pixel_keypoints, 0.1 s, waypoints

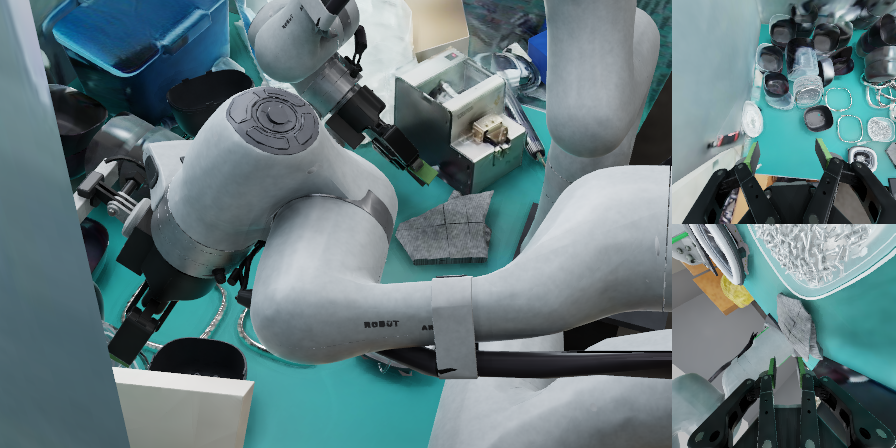R 134 -73 1688, 72 69 3, -8 3 100, 35. L -193 97 1093, -44 51 74, 35 -66 66, 88. Camera 1222, 0 -71 -70

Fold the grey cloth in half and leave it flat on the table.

R530267444577374463574360463
